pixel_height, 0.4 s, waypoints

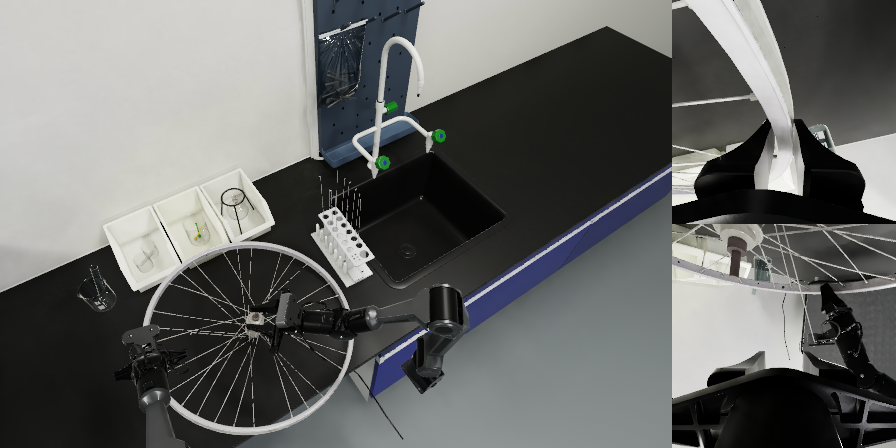R -203 1006 492, -99 8 12, -12 6 -99, 41. L -477 1102 419, -40 79 47, -88 -19 -44, 14. Camera 1235, 0 79 62, 100 0 0

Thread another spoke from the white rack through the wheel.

R274307222499510501500 L148361133500500500495
